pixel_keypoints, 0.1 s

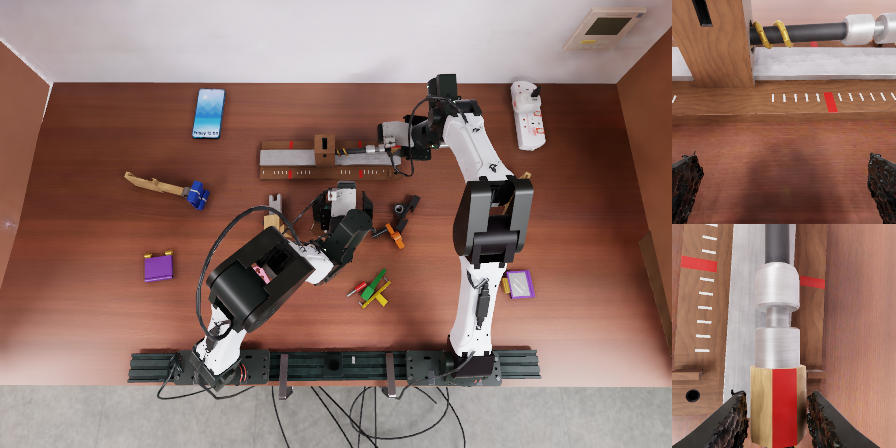R 151 -192 942, -45 6 89, -6 -100 3, 29. L 20 -68 932, 7 -72 69, 100 4 -6, 88. Camera 903, 0 -31 -95

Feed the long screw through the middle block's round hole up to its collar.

R594374516561398512560386511 L505512500
